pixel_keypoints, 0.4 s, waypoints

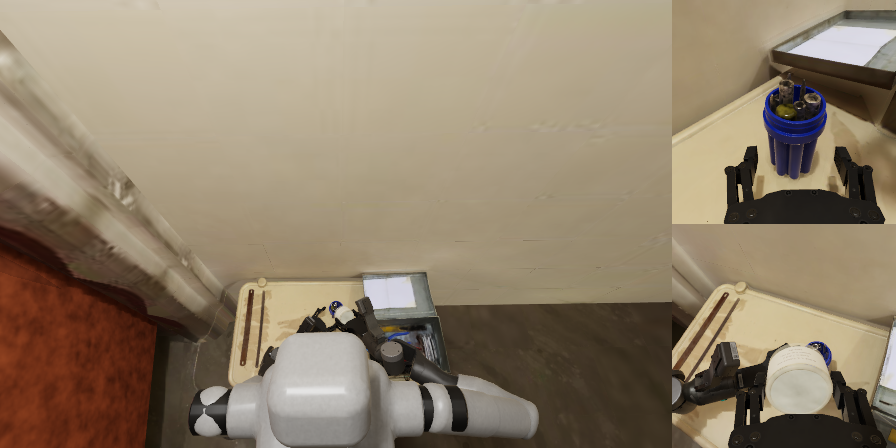R 34 319 1163, -48 -23 85, 86 -31 40, 61. L -24 376 1384, 71 -45 54, 68 63 -37, 72. Camera 1447, -1 -50 -87

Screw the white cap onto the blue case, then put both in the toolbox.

R529664500505642507515635493 L478656512509643510492616512
